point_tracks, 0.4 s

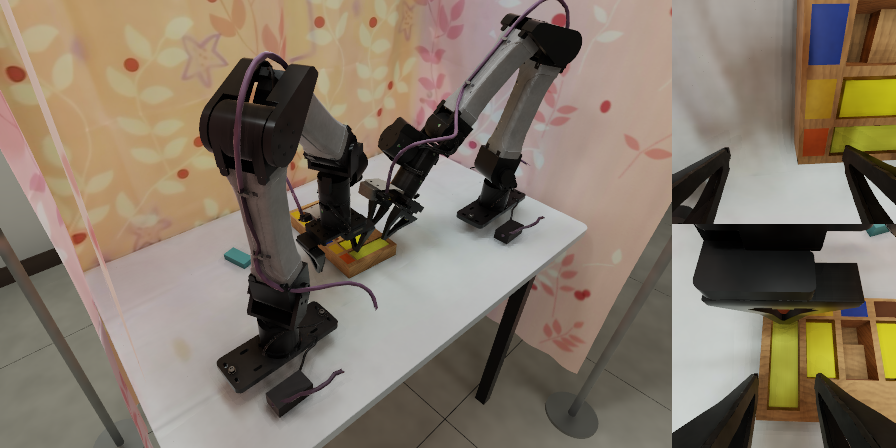R 90 10 900, -51 85 13, -61 -46 64, 43. L 3 66 856, 4 79 61, 80 -39 45, 90. Camera 608, 0 -81 -59
0: (408.6, 179.7, 0.885)
1: (388.8, 235.8, 0.880)
2: (368.7, 221.8, 0.920)
10: (334.9, 208.2, 0.782)
11: (358.6, 245.3, 0.880)
12: (315.0, 268.5, 0.831)

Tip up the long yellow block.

0: (409.3, 186.5, 0.894)
1: (391.2, 242.6, 0.898)
2: (371.9, 228.2, 0.938)
10: (335.6, 211.8, 0.791)
11: (358.3, 249.6, 0.888)
12: (315.1, 272.0, 0.836)
